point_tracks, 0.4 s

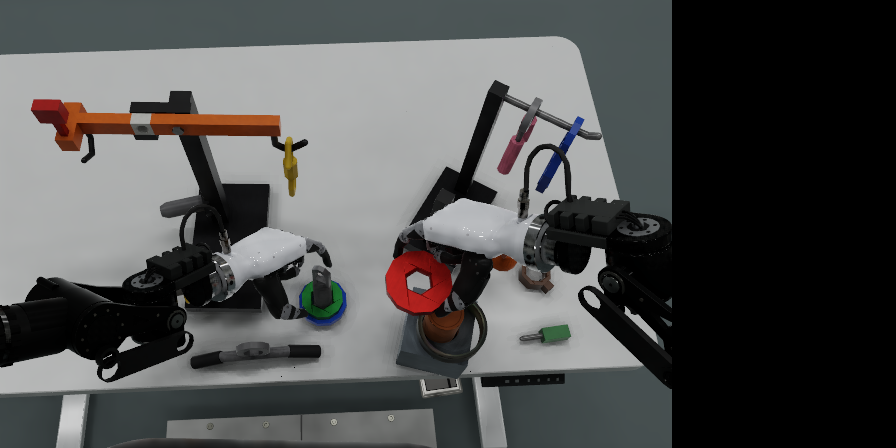R 102 70 758, -67 66 35, -55 -75 37, 77, tips -69 98 190, -71 191 201, -73 119 151, -92 124 140, -112 128 130. L -31 91 886, 72 57 40, 43 -81 39, 71, tips 48 98 184, 49 201 192, 53 127 144, 74 131 135, 95 135 126. Camera 894, 0 -44 -90
0: (497.2, 216.5, 0.716)
1: (446.1, 315.9, 0.740)
2: (397.4, 251.8, 0.776)
3: (-0.069, 0.098, 0.190)
4: (-0.071, 0.191, 0.201)
5: (-0.073, 0.119, 0.151)
6: (-0.092, 0.124, 0.140)
7: (-0.112, 0.128, 0.130)
10: (247.5, 241.0, 0.838)
11: (328.2, 261.8, 0.904)
12: (299.4, 317.8, 0.868)
13: (0.048, 0.098, 0.184)
14: (0.049, 0.201, 0.192)
15: (0.053, 0.127, 0.144)
16: (0.074, 0.131, 0.135)
17: (0.095, 0.135, 0.126)

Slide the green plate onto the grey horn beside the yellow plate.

0: (497.2, 216.4, 0.716)
1: (434.2, 300.1, 0.749)
2: (408.6, 266.4, 0.767)
4: (-0.071, 0.190, 0.201)
10: (252.0, 247.3, 0.851)
11: (332.2, 265.8, 0.918)
12: (301.9, 324.8, 0.879)
14: (0.049, 0.200, 0.192)
